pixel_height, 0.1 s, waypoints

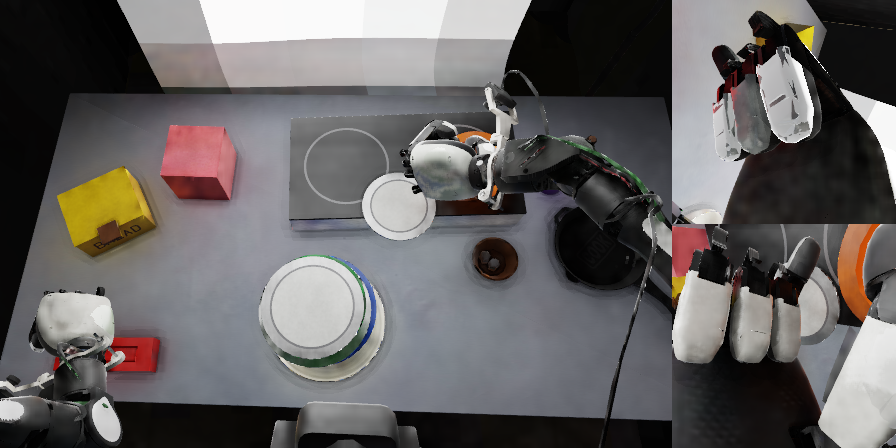R 158 719 403, 23 91 34, 97 -25 2, 37, tips 43 103 67, 46 40 74, 26 75 5, 39 74 -10, 51 73 -28. L -419 774 97, -26 96 -8, -25 1 97, 75, tips 14 -123 79, 16 -22 82, 18 -73 13, 35 -73 3, 51 -72 -7. Camera 870, -3 93 36, 100 4 0

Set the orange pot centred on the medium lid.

R451153145493507504505t500500500i500500500 L078350096500500500506t500501500i500500500m500500500
